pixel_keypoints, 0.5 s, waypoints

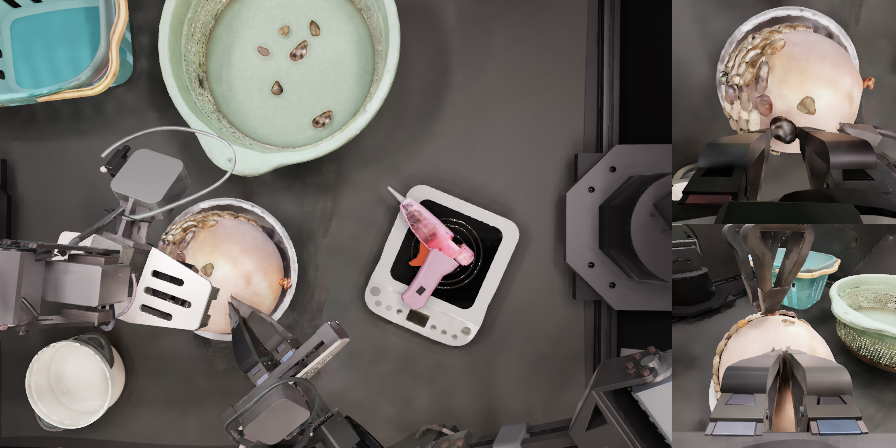R -109 90 561, -64 -73 25, 73 -67 -8, 2. L -167 60 540, 15 6 99, 94 29 -16, 19. Camera 689, -8 3 -100

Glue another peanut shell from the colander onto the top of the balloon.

R470755500393635500410611500 L287593533362590527336576525
